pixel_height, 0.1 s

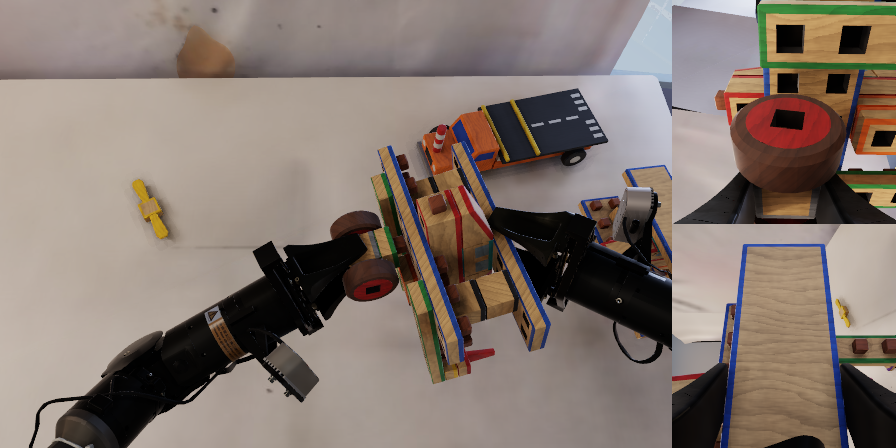R 171 527 272, -80 19 56, 20 98 -5, 63. L 17 508 240, 87 -16 47, 20 98 -4, 31. Camera 845, 0 88 48, 100 0 0

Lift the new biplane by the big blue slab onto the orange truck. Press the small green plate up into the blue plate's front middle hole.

R502237318500500500459 L356257337500500500469
